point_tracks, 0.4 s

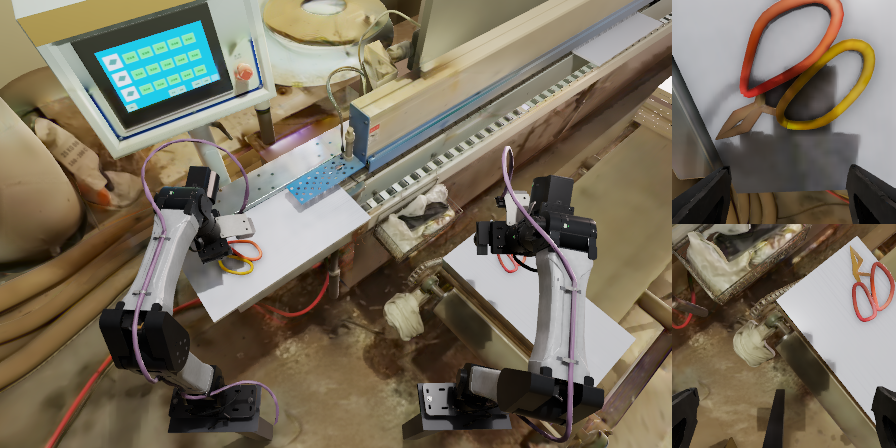R 356 35 815, -1 8 100, 100 1 1, 90. L -286 51 901, -5 37 93, 39 86 -32, 59. Camera 1123, 0 -55 -84
0: (527.5, 237.2, 0.695)
1: (473.8, 239.5, 0.814)
2: (523.8, 240.2, 0.815)
10: (204.0, 227.2, 0.790)
11: (222.3, 259.9, 0.888)
12: (213.0, 230.9, 0.914)

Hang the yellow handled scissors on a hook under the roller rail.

10: (218.5, 225.5, 0.812)
11: (223.9, 259.2, 0.904)
12: (227.0, 233.1, 0.934)
